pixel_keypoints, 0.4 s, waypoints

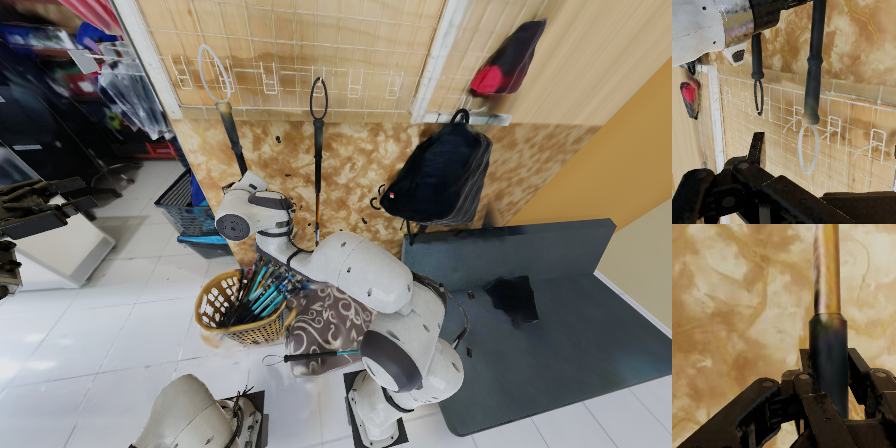R -321 -154 709, -29 -47 83, -96 17 -24, 27. L -491 -67 390, 62 -48 62, -78 -48 41, 88. Camera 1462, 9 -70 -71

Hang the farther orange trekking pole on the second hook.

R410459521416441514410442523 L154492503249434502263467502
